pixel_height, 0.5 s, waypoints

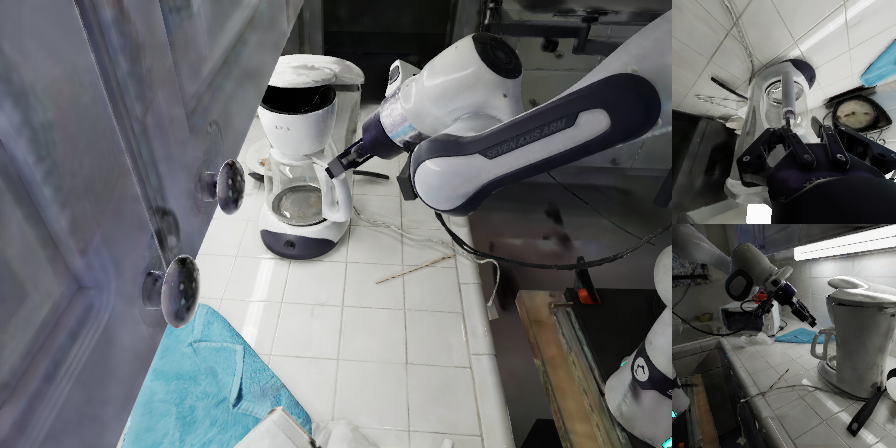R 7 466 688, -52 73 43, -66 -2 -75, 43. Camera 681, 0 66 75, 100 0 0

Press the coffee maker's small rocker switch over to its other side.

R329207173501516497457
